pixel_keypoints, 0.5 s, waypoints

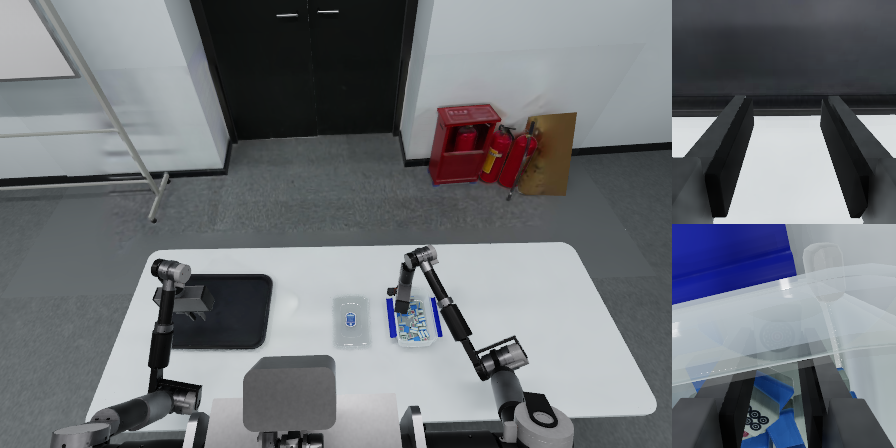R 239 297 1336, 3 63 78, 22 -76 61, 15. L -459 311 1197, 7 65 75, 100 -4 -6, 27. Camera 1258, -2 -63 -78

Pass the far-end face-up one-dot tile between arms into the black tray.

R568577449563608455564600450 L377592507405619489397621499
